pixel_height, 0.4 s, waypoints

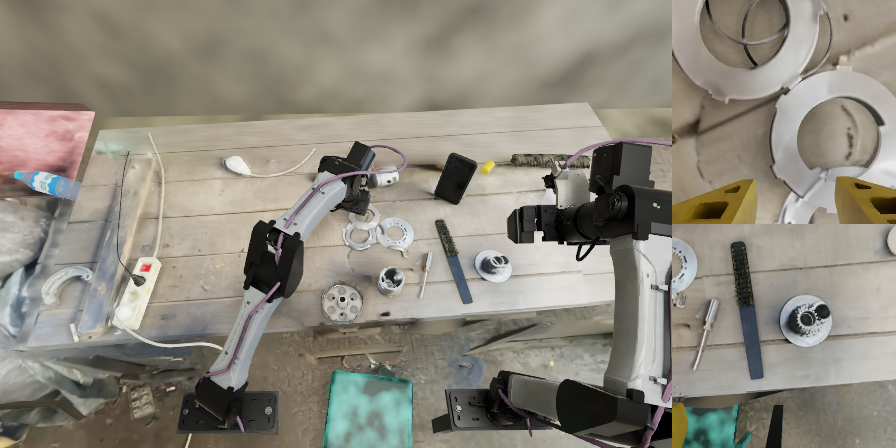R 376 587 356, 0 89 46, 100 0 1, 94. L 35 835 585, 13 93 33, 95 -2 -32, 34. Camera 898, -1 85 53, 100 1 0

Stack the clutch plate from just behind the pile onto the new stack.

R544228312500500500501 L352204059505494500501
